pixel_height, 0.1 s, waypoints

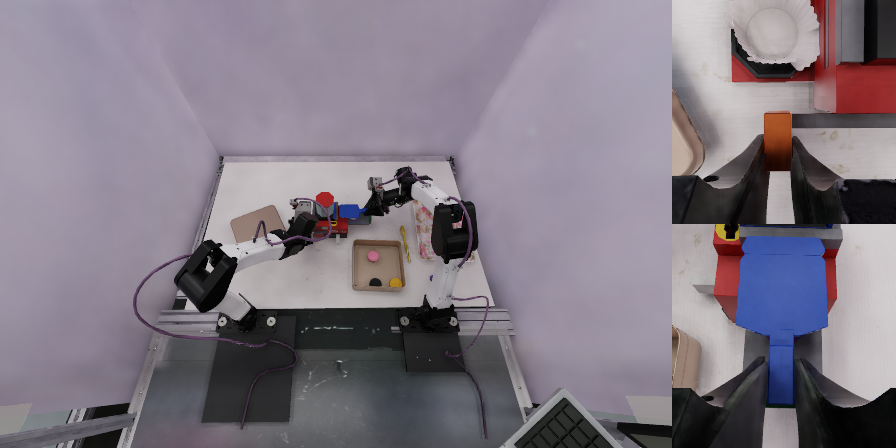R 121 831 554, -90 44 0, 1 1 100, 16. L -118 879 475, 1 68 74, 100 1 -2, 16. Camera 945, 1 86 51, 100 -1 0

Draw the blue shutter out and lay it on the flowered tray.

R373209140501501500484 L304235057504500500484
